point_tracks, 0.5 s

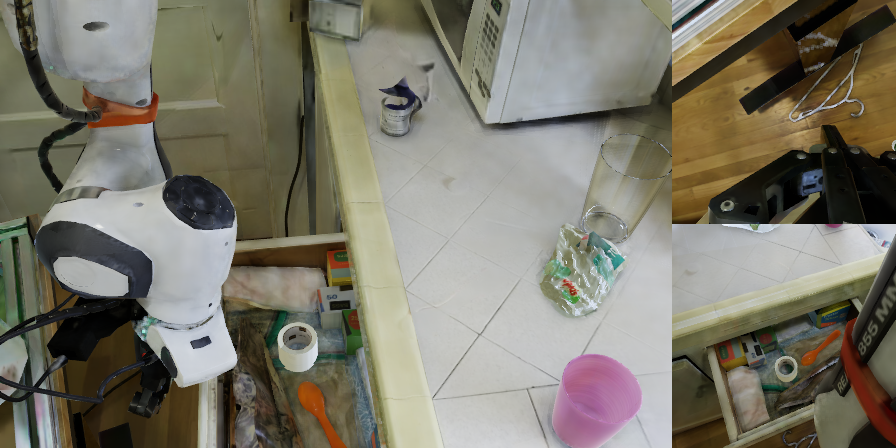R -229 225 797, -31 72 62, 16 -61 78, 0. Camera 641, 0 -70 -72
0: (165.8, 346.4, 0.722)
1: (149.1, 410.6, 0.789)
2: (155.3, 397.4, 0.804)

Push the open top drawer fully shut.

0: (212.9, 351.9, 0.756)
1: (209.2, 419.6, 0.821)
2: (212.1, 406.6, 0.837)
